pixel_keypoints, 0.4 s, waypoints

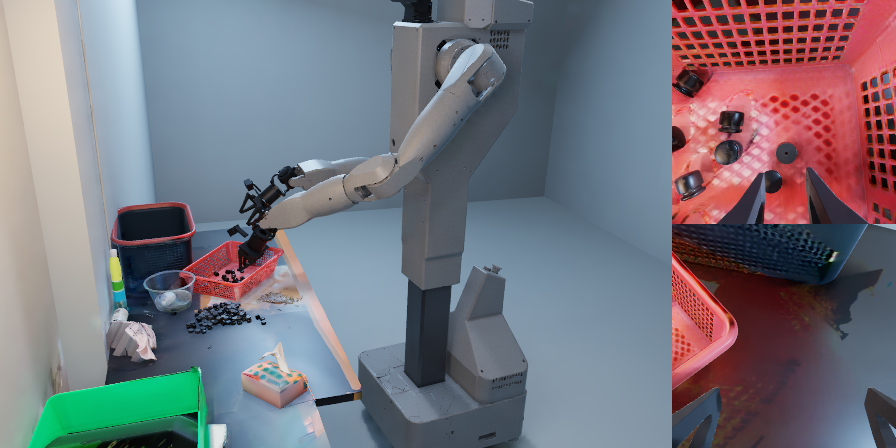R -323 -27 2245, -75 66 2, -38 -45 80, 89. L -312 140 2110, -48 72 49, 41 -31 86, 25. Base. Camera 884, 0 -94 -34

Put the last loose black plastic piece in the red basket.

R436456500415498502407480498 L424505492414539494406547490 B500500500
